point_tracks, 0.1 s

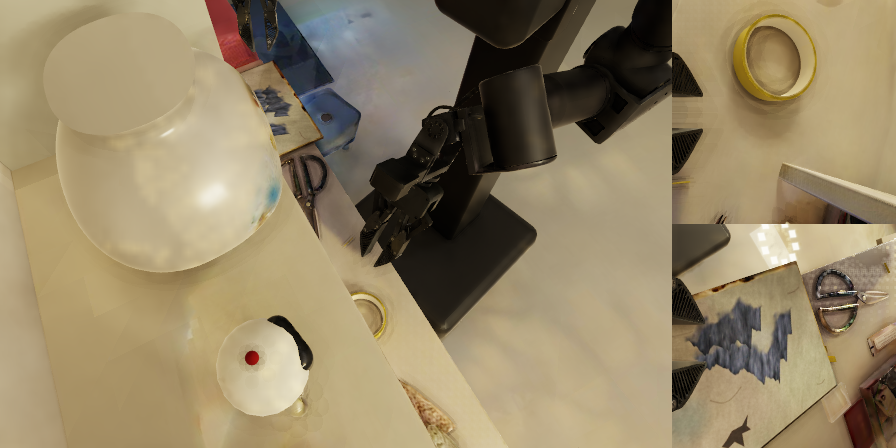R -158 -374 900, 7 93 35, -100 8 -1, 27. L 67 51 739, -37 75 55, -73 -60 33, 23. Camera 719, -3 -46 -89
0: (252.8, -19.8, 0.858)
1: (272.0, 44.3, 0.900)
2: (249.4, 46.0, 0.900)
10: (406.6, 199.1, 0.673)
11: (365.4, 246.3, 0.746)
12: (384.5, 261.9, 0.731)

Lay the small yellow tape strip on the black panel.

0: (252.8, -19.8, 0.858)
1: (271.7, 44.3, 0.900)
2: (249.7, 45.9, 0.900)
10: (402.9, 196.8, 0.675)
11: (362.4, 244.4, 0.748)
12: (380.8, 259.4, 0.734)
